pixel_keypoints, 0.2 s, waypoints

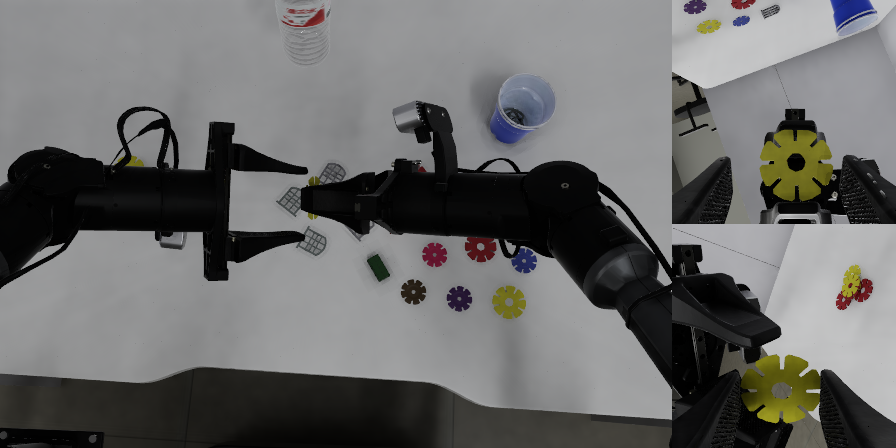R -11 -27 667, -92 -7 39, 40 -10 91, 40. L -44 -20 665, 92 1 40, 6 -99 -10, 57. Camera 874, 0 -24 -97

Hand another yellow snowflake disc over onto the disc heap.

R609469500478461508499457493 L346460505472398504469522507
